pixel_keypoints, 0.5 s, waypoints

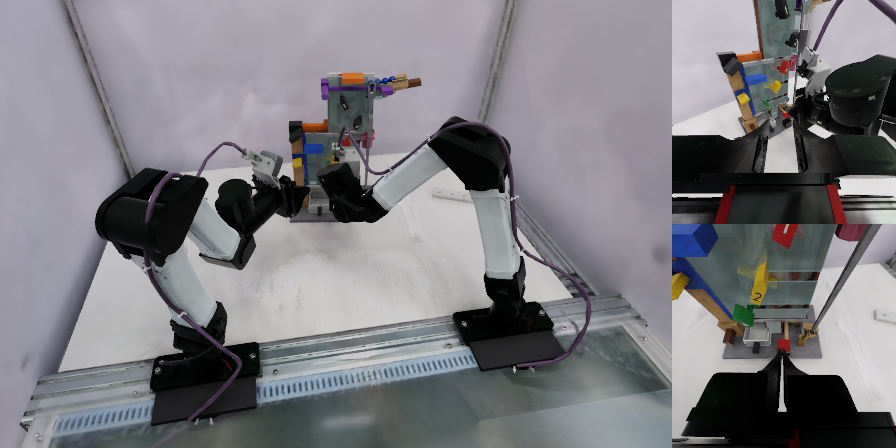R 19 -76 1077, -2 -41 91, 100 -1 2, 0. L -87 -87 939, 55 -65 52, 83 35 -44, 36. Camera 727, 0 -77 -63

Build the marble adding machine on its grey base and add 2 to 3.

R509483503503457503511457503 L429493500473450499452437502
